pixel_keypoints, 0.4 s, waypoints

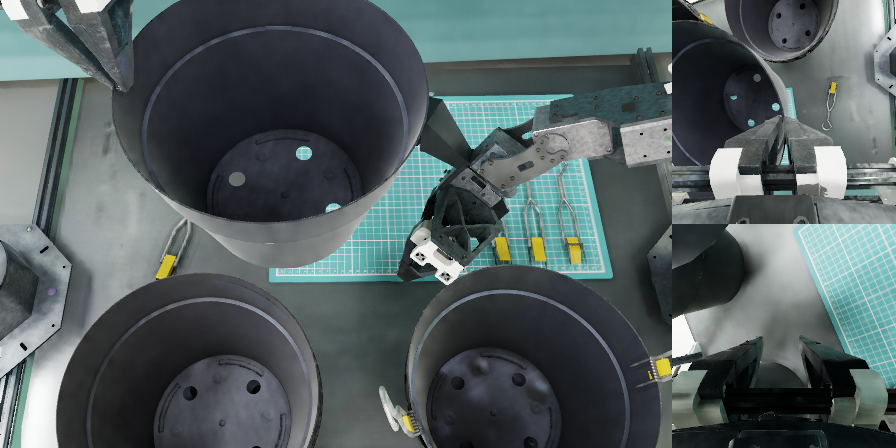R 85 37 675, -50 55 67, 39 -55 74, 38. L -164 -115 465, 19 69 69, -96 -1 28, 1. Camera 767, -2 -45 -89

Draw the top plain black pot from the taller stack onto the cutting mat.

R668420540591544535614507537 L256096622318266601335262606
